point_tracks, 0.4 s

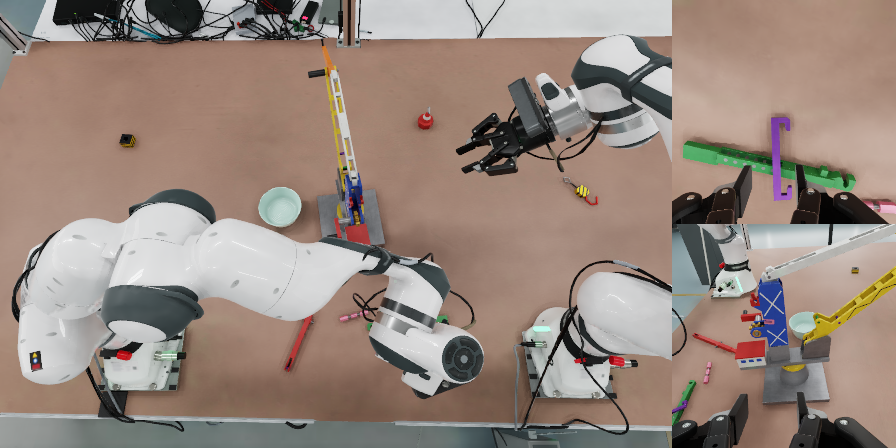R 278 -139 866, -79 34 50, -12 -90 43, 45. L 183 264 954, -3 18 98, -95 31 -8, 40. Camera 1060, -3 -38 -93
0: (521.6, 134.5, 0.806)
1: (468.5, 172.6, 0.852)
2: (460.9, 147.6, 0.880)
10: (425.6, 340.3, 0.836)
11: (401.4, 339.2, 0.951)
12: (424.8, 330.8, 0.956)

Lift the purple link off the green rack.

0: (521.6, 134.5, 0.806)
1: (468.6, 172.7, 0.852)
2: (460.9, 147.5, 0.880)
10: (427.6, 340.5, 0.839)
11: (402.8, 338.3, 0.955)
12: (426.4, 329.9, 0.960)
